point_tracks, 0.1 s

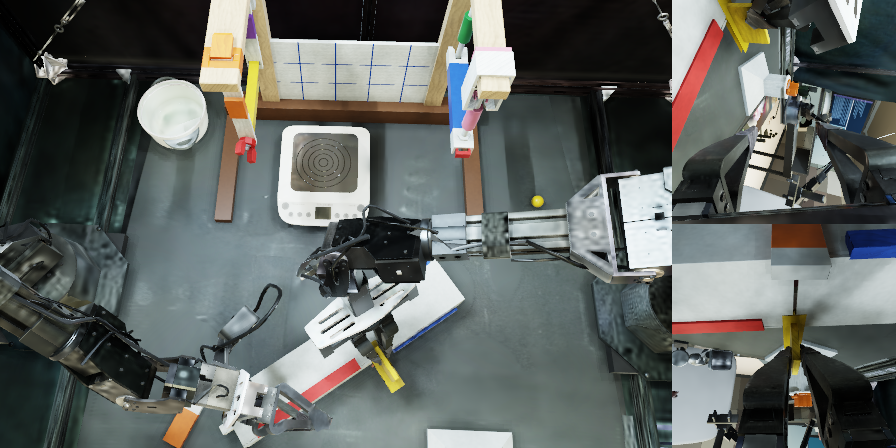R 63 185 736, 25 70 66, 84 -50 21, 7. L -26 246 648, 94 25 22, 30 -37 -88, 60. Camera 836, 0 -36 -93
0: (361.9, 303.9, 0.657)
1: (372.8, 360.4, 0.734)
2: (388.3, 350.0, 0.739)
10: (219.1, 405.2, 0.621)
11: (324.3, 421.4, 0.613)
12: (307.0, 423.5, 0.683)

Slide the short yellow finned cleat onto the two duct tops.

0: (358.5, 299.4, 0.659)
1: (372.0, 354.7, 0.737)
2: (383.7, 347.0, 0.741)
10: (219.1, 405.3, 0.621)
11: (324.3, 421.4, 0.612)
12: (307.0, 423.5, 0.683)
